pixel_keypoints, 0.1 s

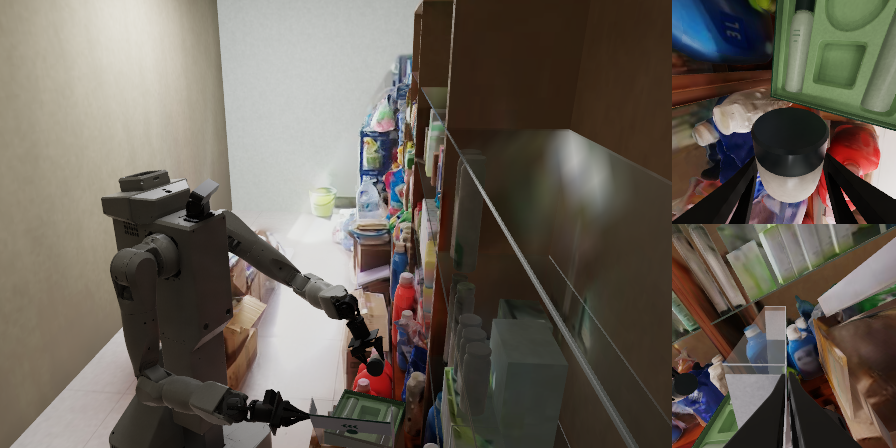R -84 539 1421, 98 2 -19, -15 72 -68, 3. L 130 459 1702, 44 89 13, -87 38 32, 57. Base. Head 23 28. Camera 1518, 0 -94 -34

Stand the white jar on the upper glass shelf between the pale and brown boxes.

R430780499471777502469796496 L524636523534686516552673520 B500500501
